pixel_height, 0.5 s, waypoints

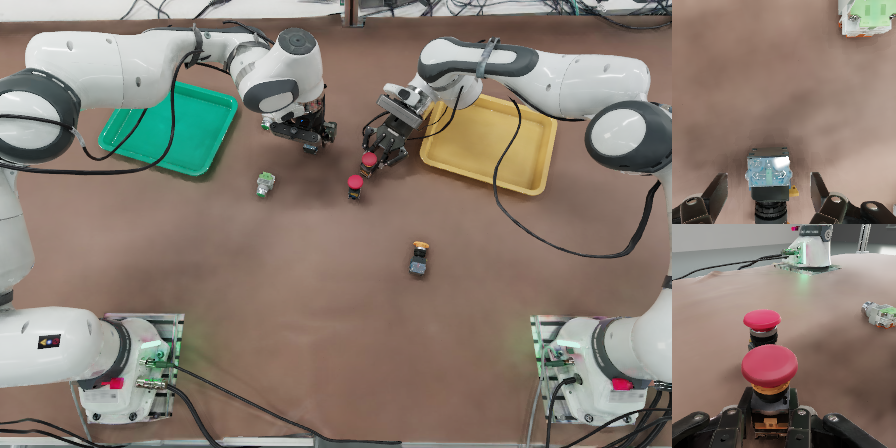R 71 906 472, -59 40 -70, -77 1 64, 28. L -84 903 553, 0 100 0, -96 0 29, 69. Camera 936, -2 95 33, 100 2 0

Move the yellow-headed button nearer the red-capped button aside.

R369168026501500499472 L312143019500499498501
